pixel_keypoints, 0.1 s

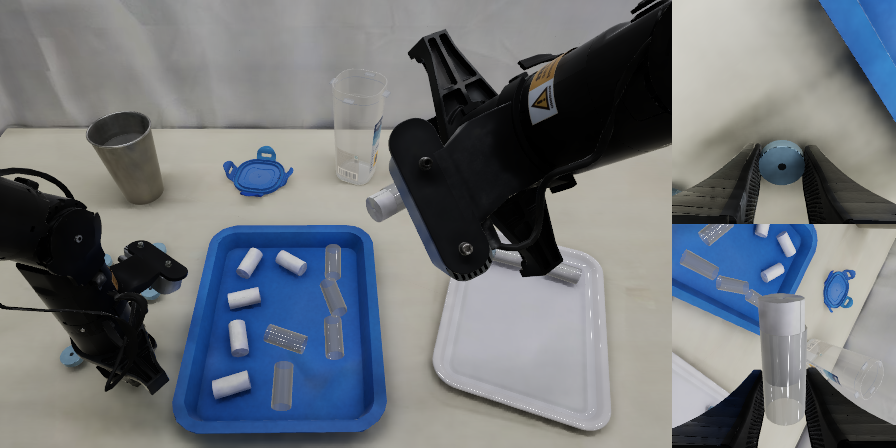R 70 -32 354, -36 17 92, -45 -89 -1, 22. L -230 159 515, -1 70 72, 78 46 -43, 24. Camera 506, 1 -68 -73

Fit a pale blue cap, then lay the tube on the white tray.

R709355500595456500583421501 L254606476300708491290692471
